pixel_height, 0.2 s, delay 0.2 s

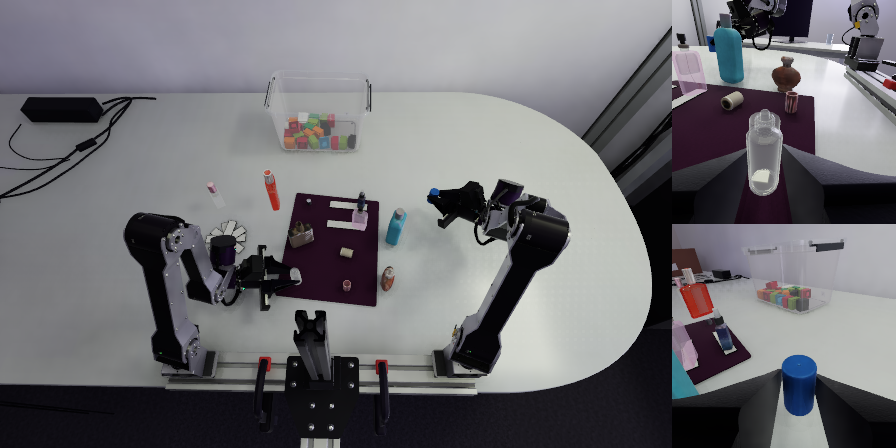R 259 809 560, -66 36 66, 72 2 70, 24. L -112 850 345, 93 34 14, 15 0 -99, 24. Camera 884, -1 86 50, 100 1 0

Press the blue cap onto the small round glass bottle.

R418185175503473500476 L295277034500500500476
